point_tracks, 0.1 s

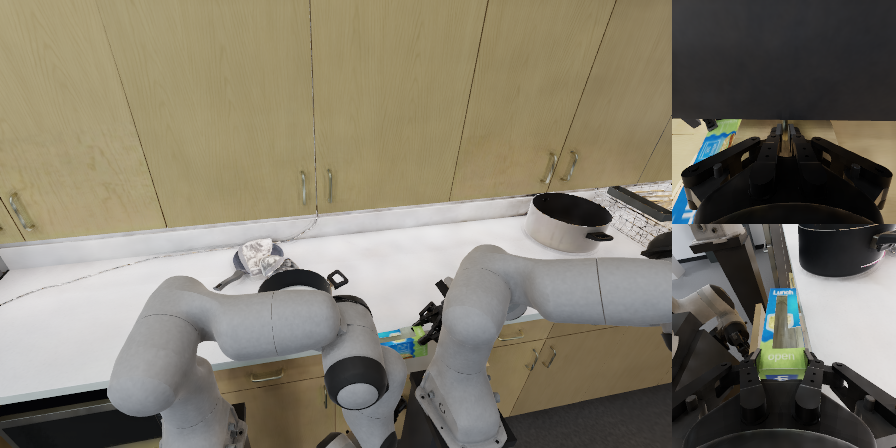R 253 332 1047, -75 63 18, -13 -41 90, 49. L 192 541 1029, 75 -38 54, 3 83 56, 8. Camera 889, 0 -85 -53
0: (451.7, 310.2, 1.026)
1: (423.6, 341.7, 1.015)
2: (415.7, 325.8, 1.078)
10: (372.3, 434.0, 0.965)
11: (400.0, 408.1, 1.037)
12: (400.7, 403.0, 1.021)

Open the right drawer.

0: (447.6, 318.3, 1.033)
1: (416.0, 343.0, 1.044)
2: (413.1, 336.1, 1.070)
10: (375.8, 439.5, 0.946)
11: (403.6, 412.9, 1.018)
12: (404.4, 409.1, 1.008)
